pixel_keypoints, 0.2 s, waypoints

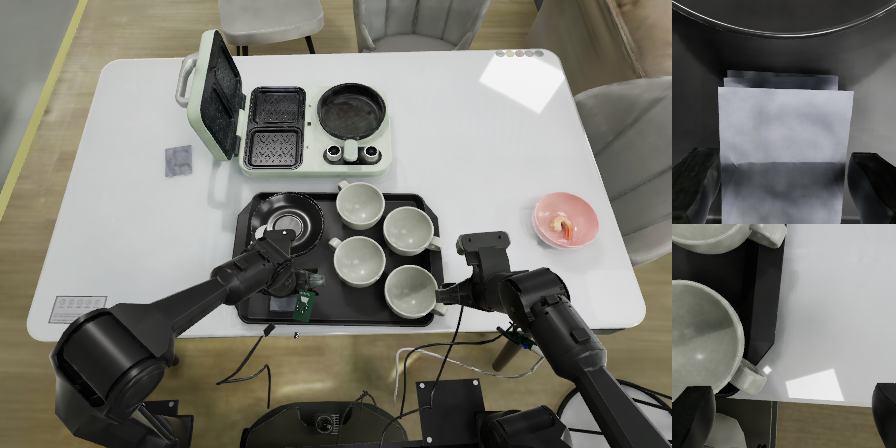R 236 112 729, -2 11 99, 99 -11 3, 77. L -98 129 842, 3 32 95, 100 -1 -2, 62. Camera 856, -1 -44 -90

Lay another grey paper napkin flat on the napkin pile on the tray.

R664600502606599501664589502 L443581521469597519433597518
